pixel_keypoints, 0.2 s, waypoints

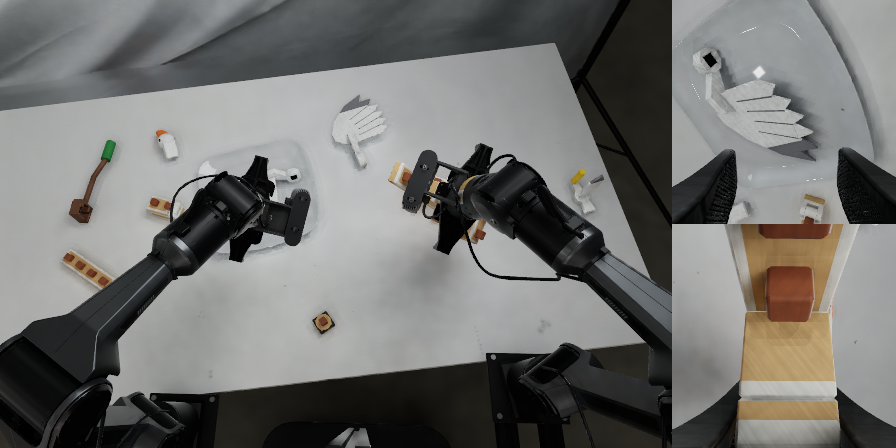R 177 -39 710, -5 -4 100, 39 -92 -2, 31. L -135 -22 755, -4 0 100, -25 97 -1, 52. Camera 840, -6 -40 -92

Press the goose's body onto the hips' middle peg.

R637456502613462502615444501 L410476500416509500426452500
